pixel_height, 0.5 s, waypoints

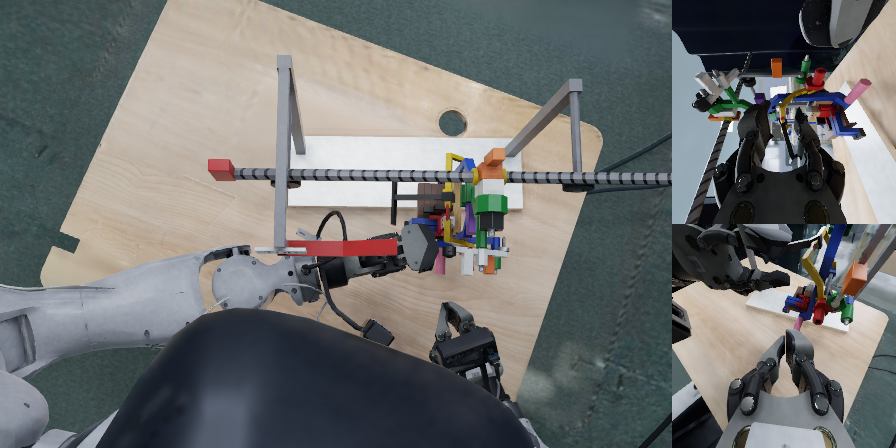R 151 921 29, -31 32 90, 95 -1 33, 0. L 120 868 108, 98 1 21, -1 100 0, 30. Camera 1092, 0 99 16, 100 0 0

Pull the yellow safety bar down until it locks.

R445308171500500500500 L441242222500499500501
